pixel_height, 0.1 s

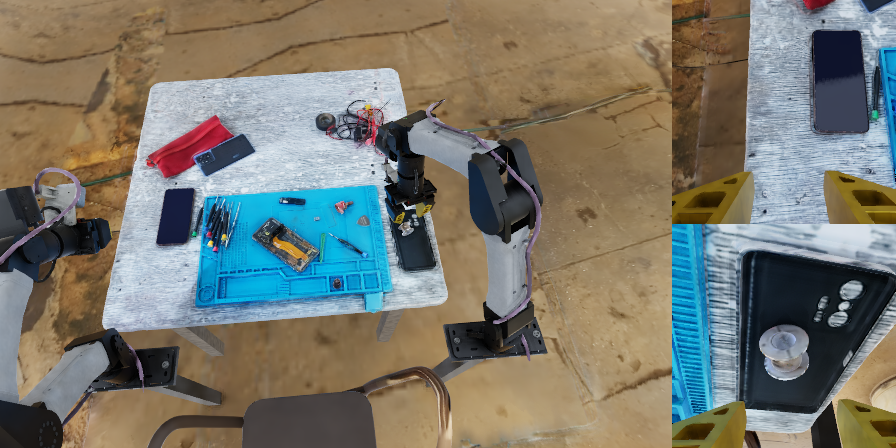R 171 823 477, 10 96 -27, 94 0 33, 46. L -502 703 375, -3 78 62, 100 -3 8, 35. Camera 896, -1 88 48, 100 1 0

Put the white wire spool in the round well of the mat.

R409215073500500500499 L084222215509501505501
